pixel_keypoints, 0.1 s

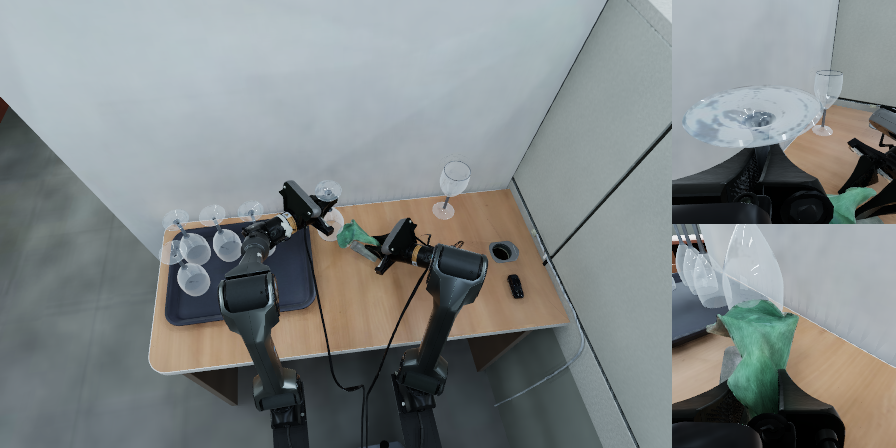R 100 55 1126, -76 -19 62, 54 -71 45, 26. L -10 -63 1045, 77 -43 47, 63 65 -43, 7. Camera 1047, -3 -54 -84

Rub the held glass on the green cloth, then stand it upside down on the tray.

R569539503530528508534521498 L460495498498466502493460499
